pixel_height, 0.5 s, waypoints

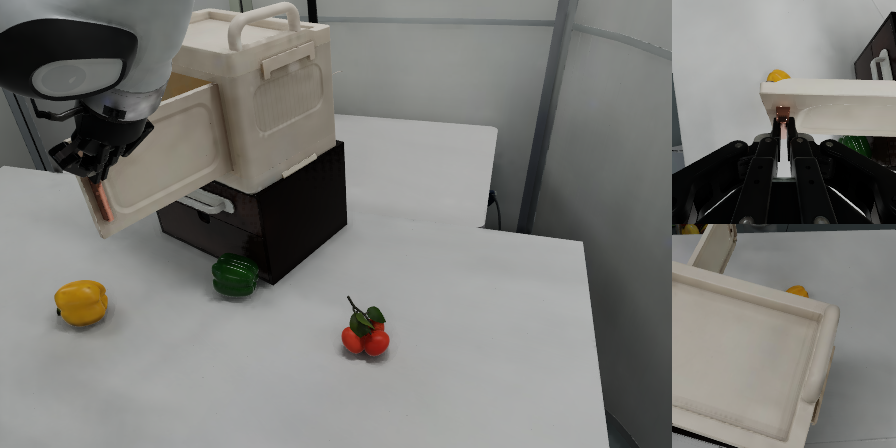R -331 304 594, -52 77 37, 57 -1 82, 9. Camera 662, -3 56 83, 100 5 0

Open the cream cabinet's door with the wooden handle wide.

R103173357500503501491
